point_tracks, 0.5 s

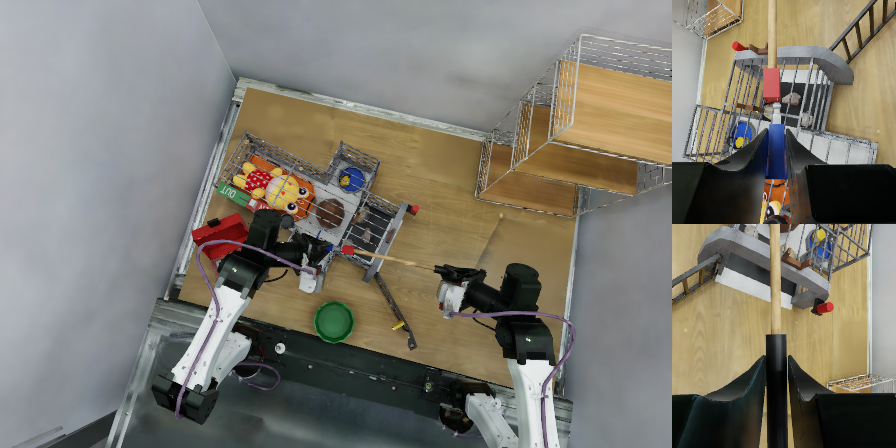R 261 114 888, -68 -35 65, 19 -93 -31, 18. L -21 59 895, 91 5 42, -20 93 32, 14. Camera 1117, 0 -19 -98
0: (493.9, 296.2, 0.811)
1: (443.7, 279.2, 0.894)
2: (448.2, 264.9, 0.883)
10: (278.3, 247.6, 0.844)
11: (325.7, 254.8, 0.900)
12: (328.4, 242.1, 0.889)

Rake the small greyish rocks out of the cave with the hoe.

0: (494.0, 296.9, 0.811)
1: (444.9, 276.6, 0.892)
2: (447.2, 269.1, 0.886)
10: (277.5, 247.4, 0.845)
11: (325.3, 251.7, 0.900)
12: (326.8, 244.2, 0.893)
